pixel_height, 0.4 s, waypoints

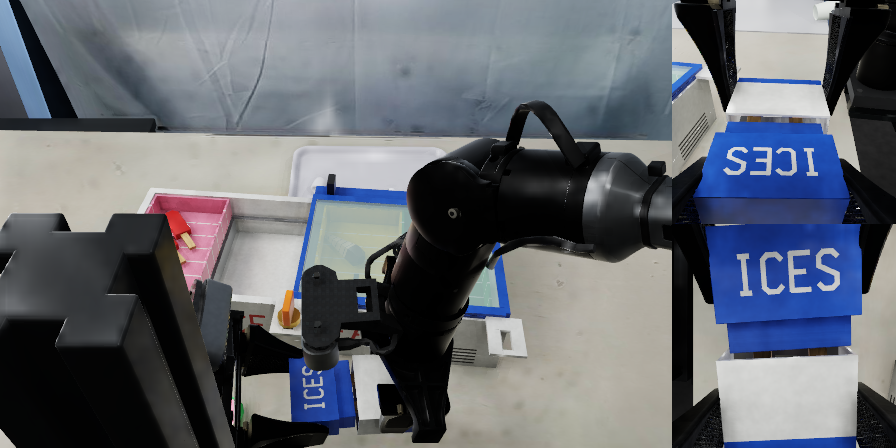R 45 452 296, -18 98 3, -7 -4 100, 63. L -24 464 293, 96 27 10, 9 3 -99, 63. Camera 592, 0 66 75, 100 0 0

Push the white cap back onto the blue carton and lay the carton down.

R370385141500499500459 L309398126500500501460
